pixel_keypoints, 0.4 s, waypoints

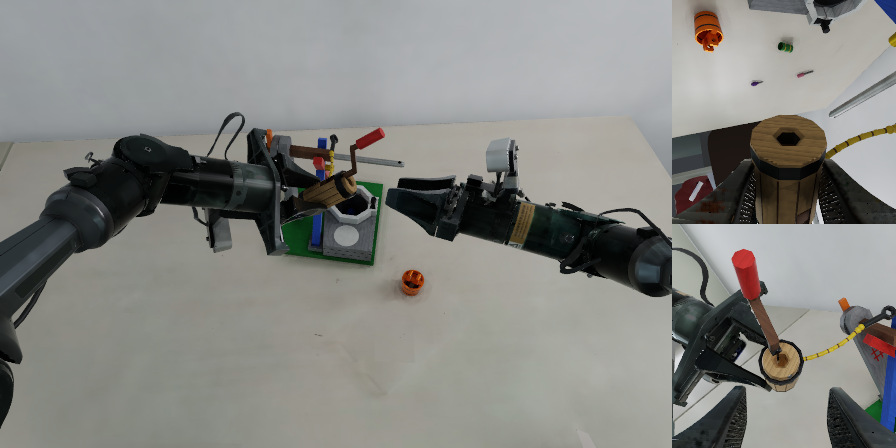R 84 -41 564, -91 -28 29, 38 -33 87, 46. L -33 -38 596, 75 6 65, -21 -92 33, 36. Camera 714, 0 -56 -83

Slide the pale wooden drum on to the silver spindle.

R651487512549458510564437516 L410433497488426490496469493
